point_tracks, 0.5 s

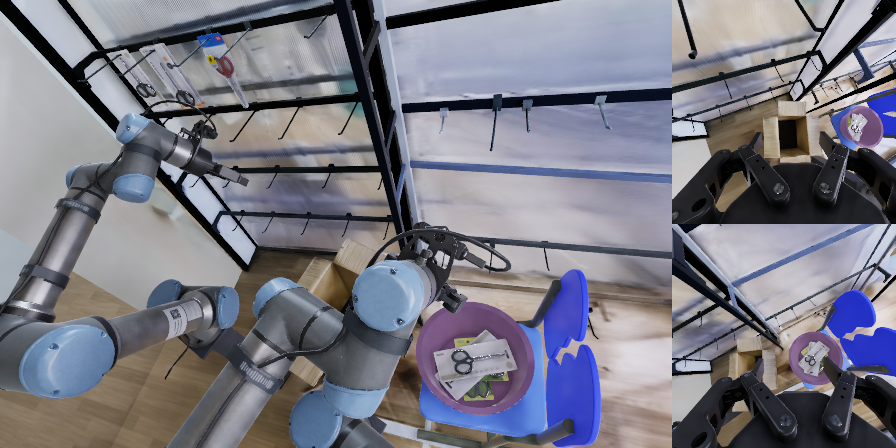R 179 104 678, 40 7 91, 78 48 -39, 87. L -280 -125 1027, 61 29 74, 70 24 -67, 87. Camera 1619, -28 -59 -76
0: (417.3, 283.3, 0.569)
1: (405.4, 263.5, 0.699)
2: (455.3, 294.1, 0.657)
10: (202.6, 163.5, 0.938)
11: (249.2, 183.9, 0.991)
12: (230.1, 177.9, 1.063)

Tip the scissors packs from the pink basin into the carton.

0: (450.1, 361.9, 0.575)
1: (427.9, 316.5, 0.700)
2: (471.8, 356.0, 0.679)
10: (253.5, 195.3, 0.950)
11: (297.9, 216.6, 0.973)
12: (280.9, 212.8, 1.061)
